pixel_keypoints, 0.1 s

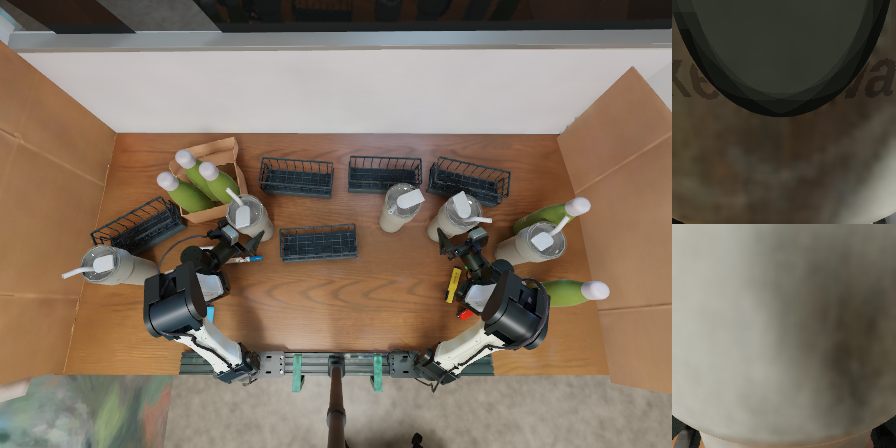R 346 6 910, -40 -86 31, 91 -39 11, 81. L -253 3 914, 67 -70 26, 74 64 -19, 81. Camera 981, 0 -27 -96

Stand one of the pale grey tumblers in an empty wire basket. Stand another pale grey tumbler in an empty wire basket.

R639555488609506490626494483 L384542488422508492408488482
